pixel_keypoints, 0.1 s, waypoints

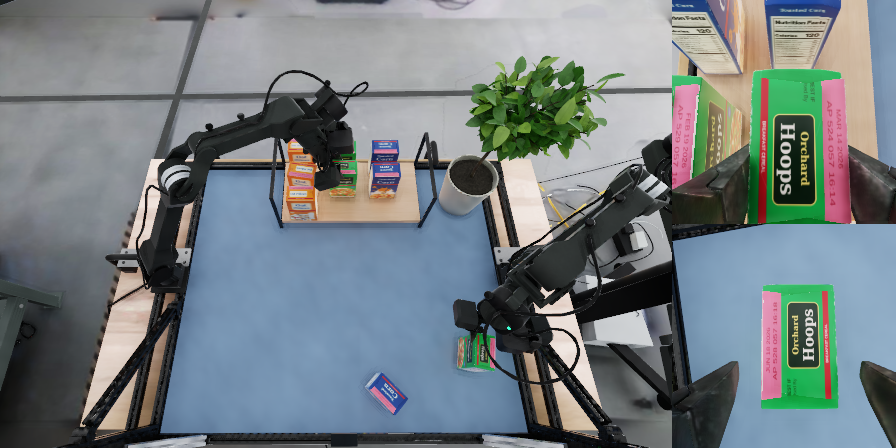R 334 256 746, -9 79 60, -98 -18 9, 65. L 11 -144 902, 49 37 79, 0 90 -43, 41. Camera 920, 0 -41 -91

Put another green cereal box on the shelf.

R666634529666691525625678526 L480386517504435517504411513
